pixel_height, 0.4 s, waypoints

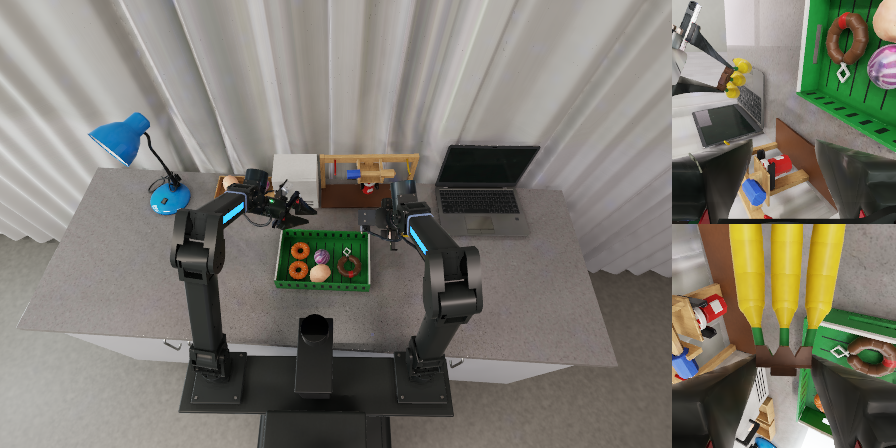R 150 903 539, -16 87 46, -3 46 -89, 43. L -77 895 546, 86 51 5, -50 86 -5, 53. Camera 1094, 0 86 50, 100 0 0

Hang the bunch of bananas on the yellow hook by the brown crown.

R399199201520567547490 L309217199500500500501
